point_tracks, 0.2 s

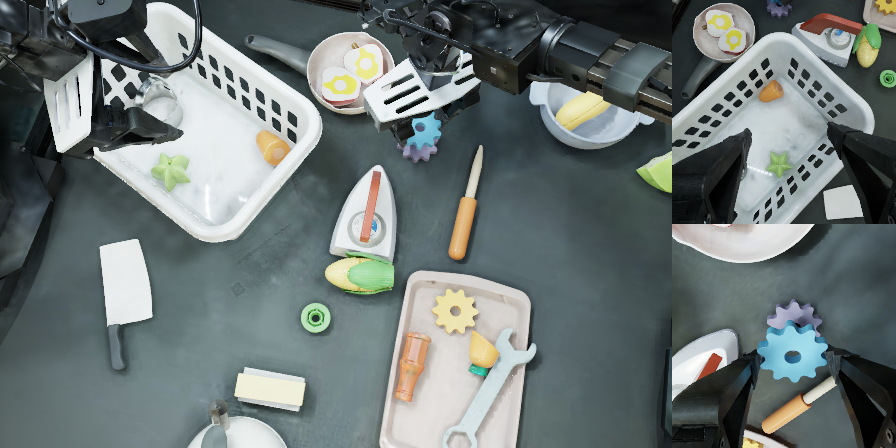R 105 -118 736, -1 31 95, 89 -43 15, 48. L -162 -118 576, 61 13 78, 19 94 -30, 60. Camera 719, 0 -31 -95
0: (438.0, 74.0, 0.622)
1: (396.9, 139.1, 0.731)
2: (445.3, 116.2, 0.741)
10: (42.9, 58.7, 0.482)
11: (171.3, 138.7, 0.564)
12: (162.6, 65.6, 0.588)

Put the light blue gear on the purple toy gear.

0: (438.8, 75.5, 0.634)
1: (402.0, 137.9, 0.743)
2: (440.8, 123.3, 0.751)
10: (42.9, 58.6, 0.482)
11: (171.3, 138.9, 0.564)
12: (162.7, 65.3, 0.588)
